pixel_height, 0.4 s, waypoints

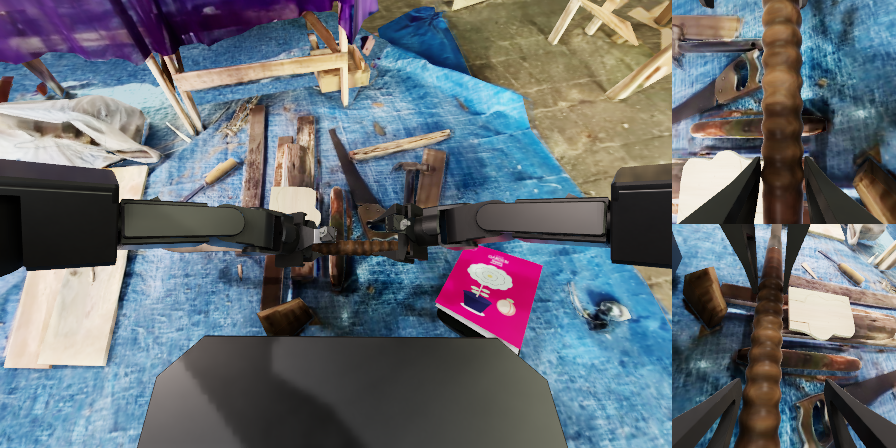R 88 549 284, -77 61 20, 1 -30 95, 64. L -40 573 275, 55 80 22, -2 28 -96, 33. Base. Camera 769, 0 87 50, 100 0 0

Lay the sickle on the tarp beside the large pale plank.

R393234234500500500505 L319242203500500500467 B500500500
